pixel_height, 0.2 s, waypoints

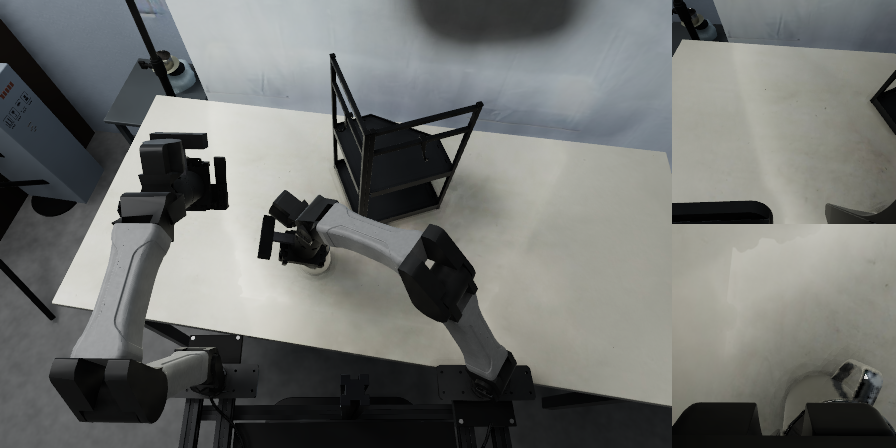R -67 886 352, -30 95 -2, 3 3 100, 4. L -280 704 437, 2 68 73, 100 0 -3, 73. Camera 952, -1 89 46, 100 2 0

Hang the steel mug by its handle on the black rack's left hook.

R310254101508512512496 L208196248
